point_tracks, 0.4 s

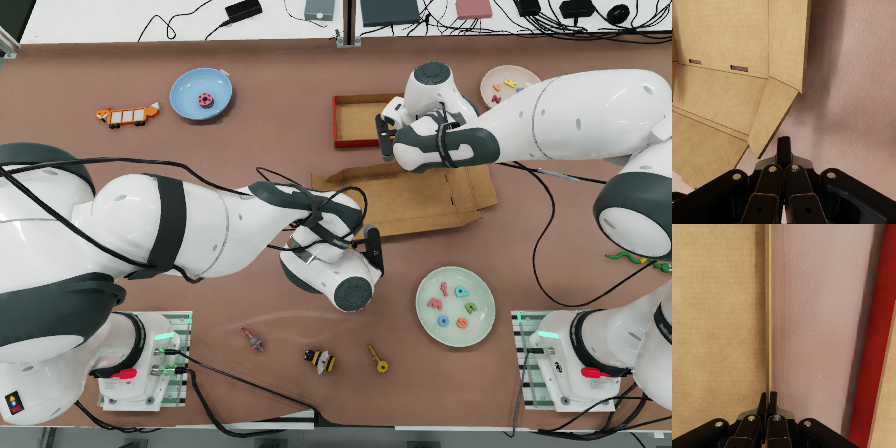R 202 -174 1000, 3 34 94, -12 -93 35, 4. L -2 40 936, -8 -23 97, 14 96 24, 0. Camera 938, -2 -33 -94
0: (413.4, 139.8, 0.887)
1: (406.9, 167.3, 0.996)
2: (405.2, 160.0, 1.004)
10: (339.3, 252.7, 0.819)
11: (335.8, 242.5, 0.938)
12: (334.7, 235.5, 0.933)

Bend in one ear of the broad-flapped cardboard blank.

0: (413.9, 142.6, 0.886)
1: (407.2, 168.8, 0.996)
2: (405.9, 162.7, 1.002)
10: (345.5, 237.1, 0.816)
11: (342.3, 228.8, 0.935)
12: (341.4, 221.6, 0.931)
